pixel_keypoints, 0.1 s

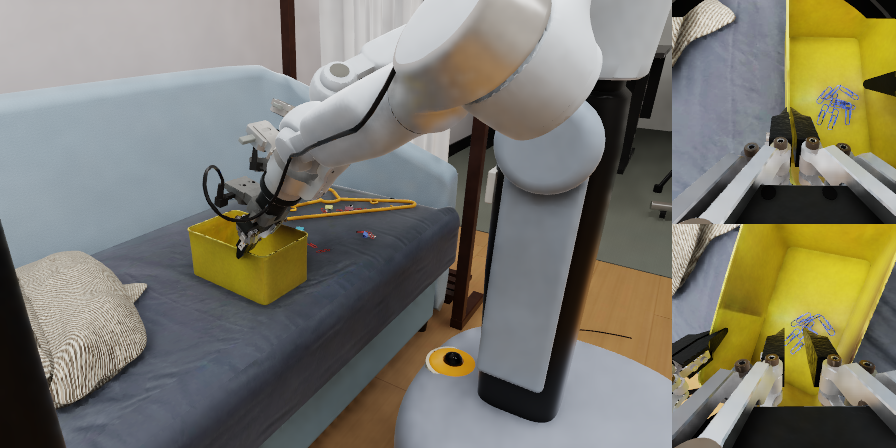R -143 15 943, -48 86 20, 27 -7 96, 17. L -168 54 872, -47 60 64, 60 -32 74, 3. Camera 484, 0 -92 -40

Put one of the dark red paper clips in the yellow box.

R454424498421509495430505501 L431483500408543498401548502
